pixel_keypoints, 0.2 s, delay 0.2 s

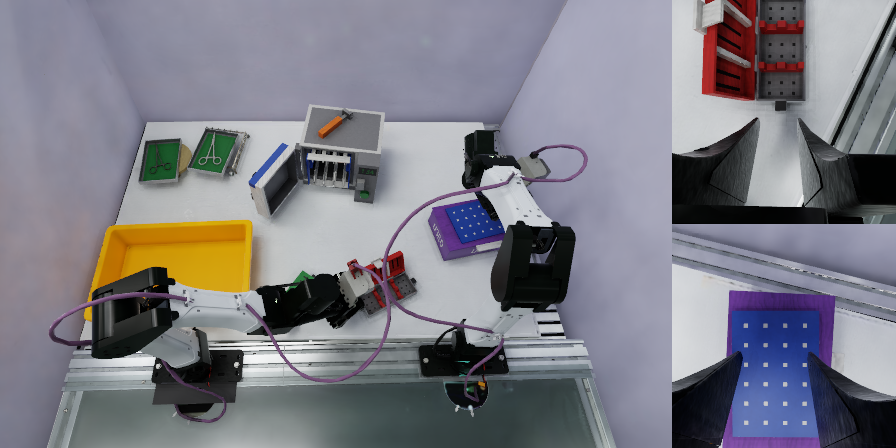R 409 -51 973, 73 15 67, 27 84 -48, 60. L 41 183 911, 75 -5 66, 44 78 -44, 35. Camera 956, 1 -49 -87

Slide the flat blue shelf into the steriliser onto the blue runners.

R649454525661445525678486525 L484634527529635521517602524
